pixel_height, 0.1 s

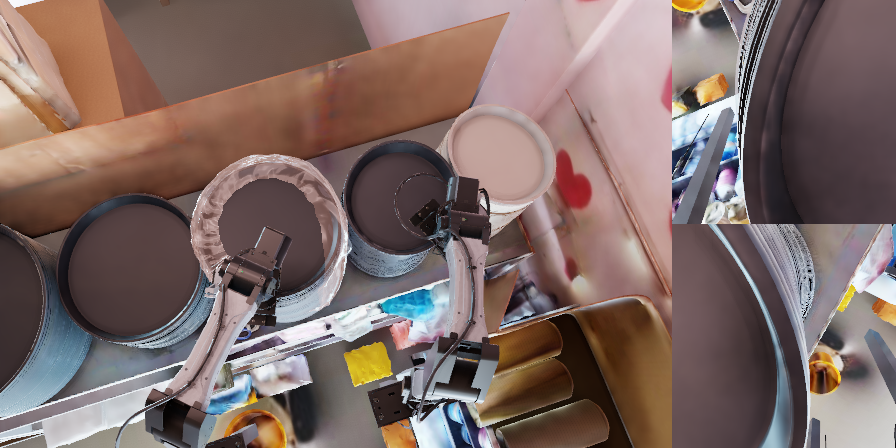R 219 1147 290, -4 98 19, 66 17 -73, 98. L -149 1135 170, -2 100 7, 8 -7 99, 98. Camera 1545, 0 96 27, 100 0 0

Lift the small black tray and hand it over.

R438239392496501500500 L265294403496498501500
